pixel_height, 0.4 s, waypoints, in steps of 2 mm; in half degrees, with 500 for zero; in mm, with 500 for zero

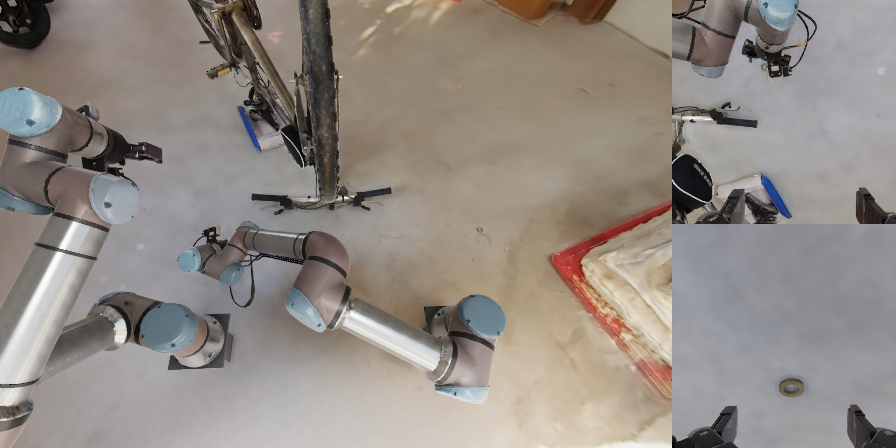R -397 1149 554, 19 80 57, -95 0 31, 87. L -488 604 530, -2 88 47, -100 1 -5, 87. Camera 1198, 1 87 50, 100 -1 0

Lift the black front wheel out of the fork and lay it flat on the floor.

R223237094503493508501
